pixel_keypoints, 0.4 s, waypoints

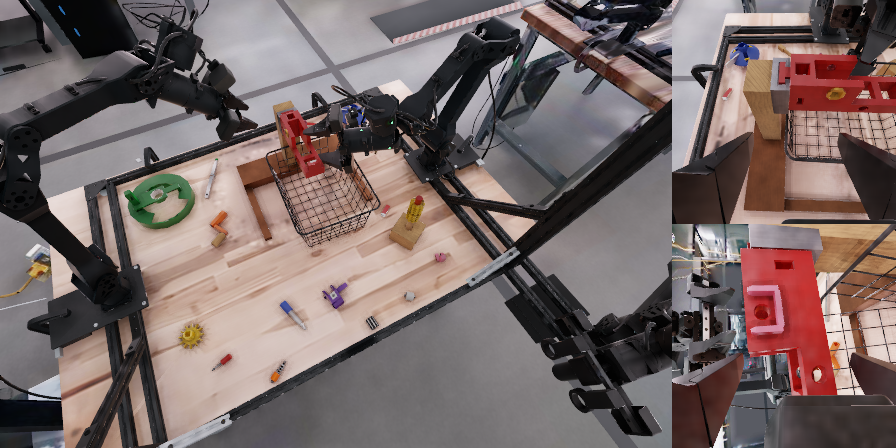R -55 -190 768, -97 4 24, 23 49 84, 78. L -203 -247 729, 65 7 76, 44 78 -45, 61. Camera 774, 1 -50 -87

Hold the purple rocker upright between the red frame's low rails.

R531367480476361502490399490 L361311500419358498407323502
